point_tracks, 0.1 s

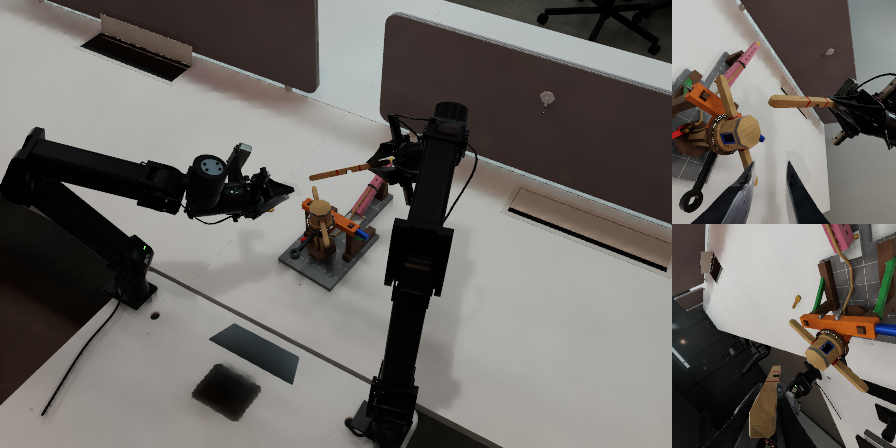R 72 -115 1261, -68 5 73, 22 97 14, 11. L -98 -59 1252, 83 -11 55, 45 -45 -77, 24. Camera 1125, 0 -67 -74
0: (420.2, 157.7, 1.174)
1: (370.9, 157.5, 1.259)
2: (374.3, 173.2, 1.264)
10: (228.7, 199.3, 1.187)
11: (290.0, 188.4, 1.235)
12: (281.2, 199.3, 1.269)

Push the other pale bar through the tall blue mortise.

0: (420.2, 157.9, 1.174)
1: (371.6, 160.4, 1.260)
2: (373.7, 170.4, 1.263)
10: (221.2, 197.4, 1.195)
11: (285.4, 198.1, 1.232)
12: (276.6, 201.9, 1.270)
